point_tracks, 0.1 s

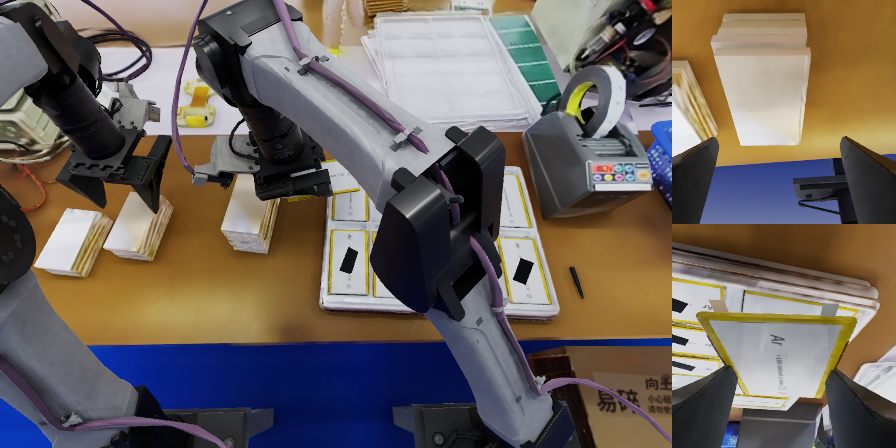R -25 -75 522, 12 40 91, -20 -89 42, 59. L -336 -38 535, 0 50 87, 99 10 -6, 87. Camera 551, 0 -46 -89
0: (304.8, 126.1, 0.413)
1: (324.9, 198.2, 0.506)
2: (315.9, 156.8, 0.539)
10: (78.1, 148.7, 0.431)
11: (160.2, 203.5, 0.531)
12: (97.3, 197.5, 0.538)

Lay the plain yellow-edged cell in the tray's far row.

0: (338.7, 123.2, 0.430)
1: (336.4, 193.4, 0.523)
2: (350.9, 162.2, 0.549)
10: (126.0, 116.5, 0.426)
11: (199.8, 176.5, 0.528)
12: (135.7, 170.1, 0.534)
